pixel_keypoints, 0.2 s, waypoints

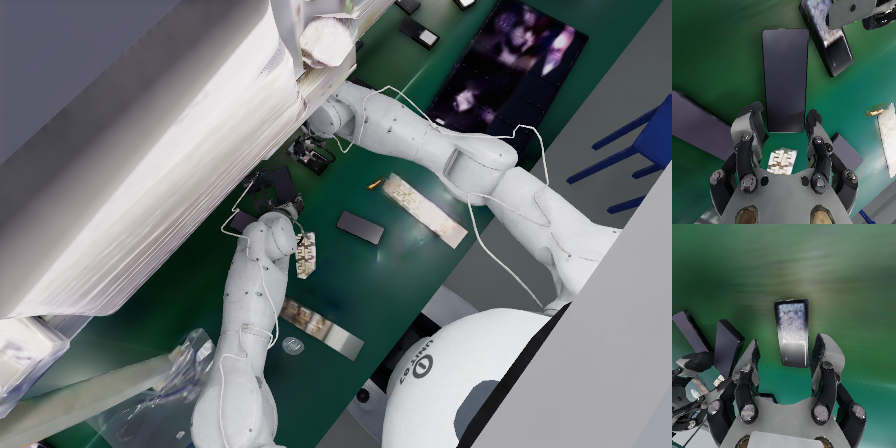R -89 -205 961, -38 16 91, 64 -67 38, 72. L -125 -55 931, 5 -39 92, 91 -37 -20, 55. Camera 952, 0 -20 -98

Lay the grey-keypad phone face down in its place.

R476364500456403509476373499 L448490507462463514443474503
